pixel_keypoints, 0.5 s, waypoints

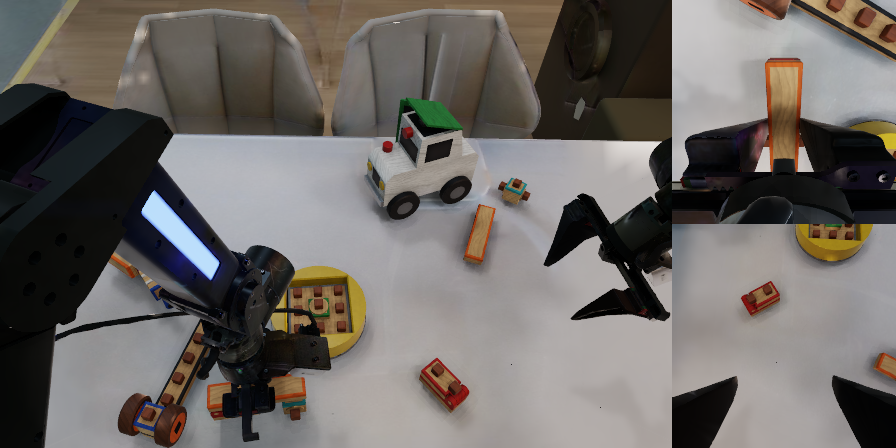R 285 78 623, -50 61 62, -14 -76 64, 77. L -108 218 655, 1 64 77, -14 -76 64, 31. Camera 702, 0 -64 -76

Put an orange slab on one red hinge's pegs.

R812507499745647497710545502 L401691500416740485416763515
